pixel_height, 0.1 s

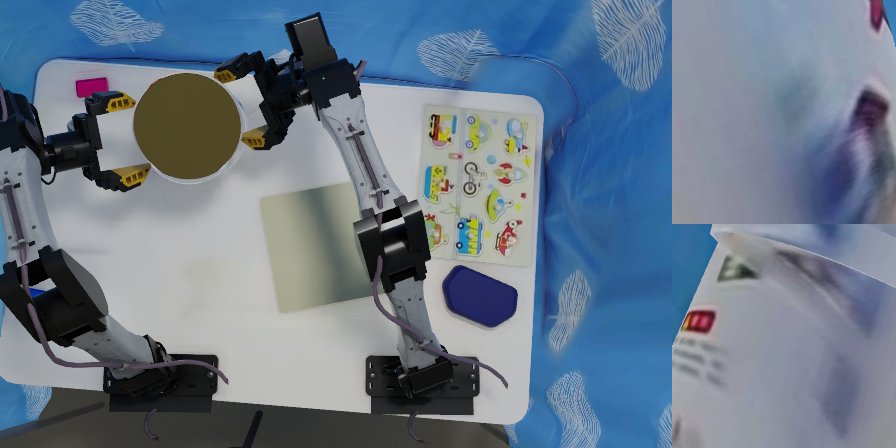R -167 1183 353, -88 46 -12, 37 51 -78, 90. L -316 1167 302, 84 44 32, -9 -47 88, 94. Camera 1364, 0 99 14, 100 0 0

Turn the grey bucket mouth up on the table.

R220117213510489514499 L142136237528506490499
